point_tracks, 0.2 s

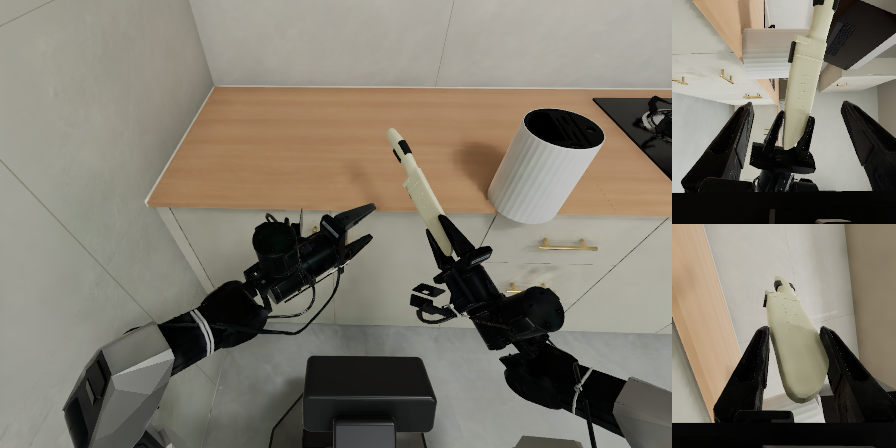R 170 7 551, -41 -84 36, 20 -47 -86, 43. L 54 2 564, 79 -46 40, -1 -66 -75, 74. Camera 753, -1 -66 -75
0: (477.9, 293.8, 0.508)
1: (429.3, 236.5, 0.578)
2: (446.7, 219.4, 0.524)
10: (309.8, 260.7, 0.516)
11: (369.1, 205.8, 0.529)
12: (365.6, 242.1, 0.599)

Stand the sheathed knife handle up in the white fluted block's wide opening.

0: (473.7, 294.8, 0.509)
1: (430.1, 232.8, 0.562)
2: (435.2, 227.3, 0.544)
10: (309.9, 260.7, 0.516)
11: (369.2, 205.7, 0.529)
12: (365.6, 242.3, 0.600)
